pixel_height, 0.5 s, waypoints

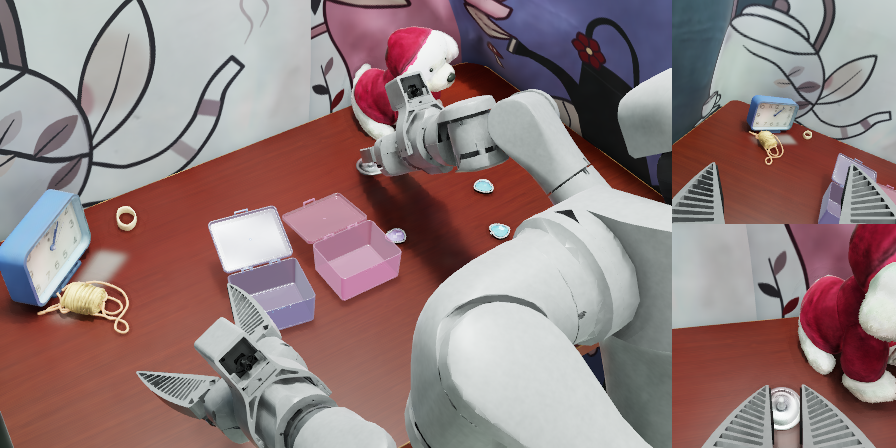R 61 970 1215, -32 65 69, 91 -1 42, 27. L -154 823 716, -54 35 76, 69 -33 64, 119. Base. Camera 1004, 0 68 74, 100 0 0

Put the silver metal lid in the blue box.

R374154027500500500502 L192336182 B500500500
